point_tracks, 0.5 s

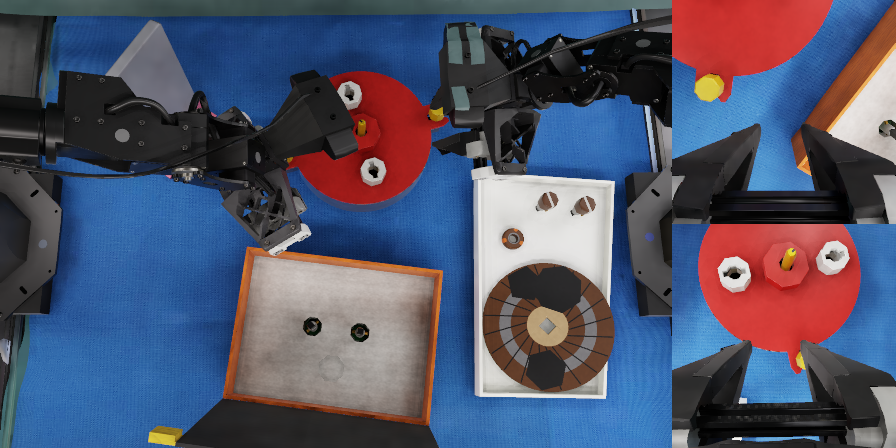R 118 -114 676, -56 10 82, -7 -99 7, 37. L -62 -32 680, 25 15 96, 46 85 -26, 30. Camera 792, -2 -21 -98
0: (527.1, 93.9, 0.578)
1: (442.1, 148.3, 0.674)
2: (437.8, 98.6, 0.678)
10: (237.9, 170.9, 0.566)
11: (290.9, 214.5, 0.674)
12: (271.5, 177.4, 0.687)

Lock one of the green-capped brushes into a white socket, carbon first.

0: (548.8, 157.2, 0.595)
1: (429.9, 183.3, 0.646)
2: (434.2, 130.2, 0.649)
10: (296.7, 303.7, 0.548)
11: (323.2, 326.0, 0.661)
12: (292.6, 298.7, 0.669)
